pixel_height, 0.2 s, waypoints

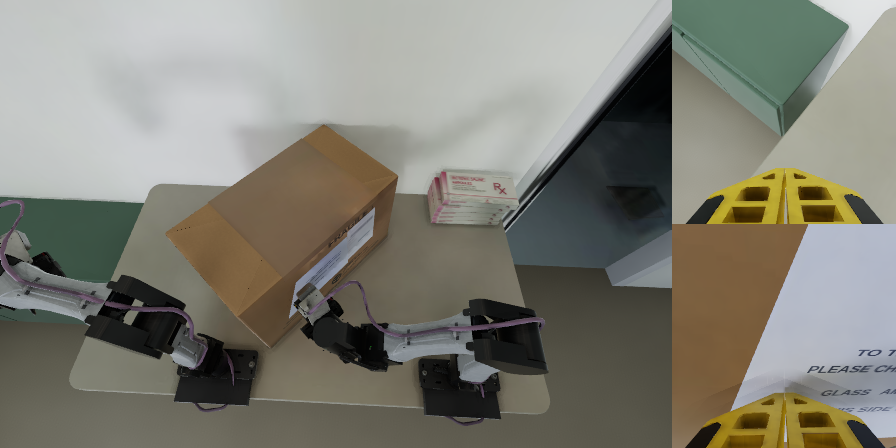R -75 776 266, -62 33 71, 73 -10 68, 0. L -637 677 293, -39 75 53, 80 -1 60, 0. Camera 938, 1 85 53, 100 -1 0

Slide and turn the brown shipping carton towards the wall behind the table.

R288289193501502513500 L046272261500500500500
